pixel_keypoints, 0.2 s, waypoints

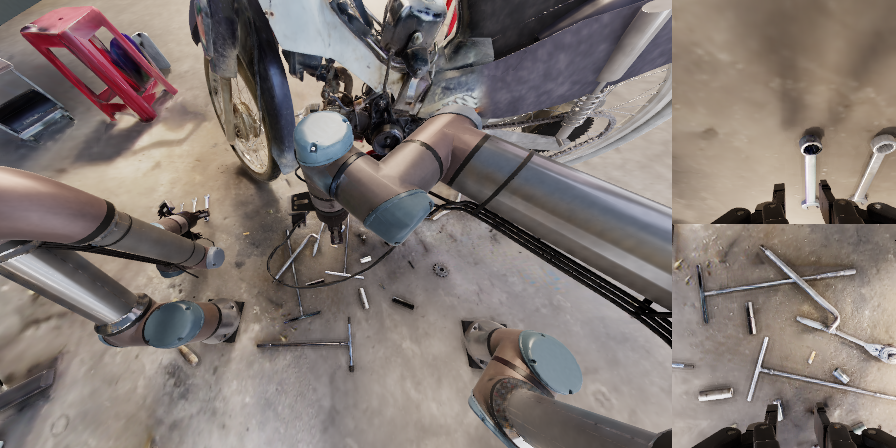R 0 17 517, 6 41 91, -11 -90 42, 32. L -619 -57 874, -11 -33 94, -97 22 -4, 30. Camera 782, -6 -41 -91

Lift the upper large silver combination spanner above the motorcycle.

R497476499501519503499497496 L349496417365483431378482424
